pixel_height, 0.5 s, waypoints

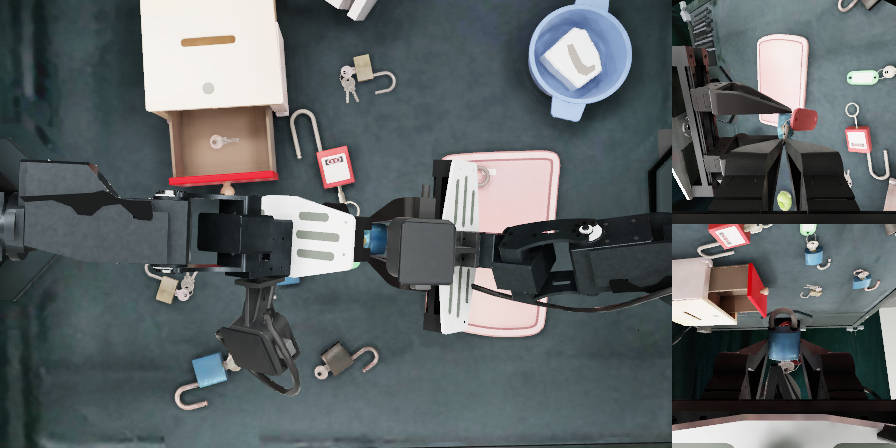R 34 683 -30, -79 61 4, -6 0 -100, 29. L 11 660 -22, 62 78 -3, -78 62 5, 2. Camera 869, 0 100 -2, 100 0 0

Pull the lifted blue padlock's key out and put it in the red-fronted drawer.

R374239186500500500471 L342232218500500501498
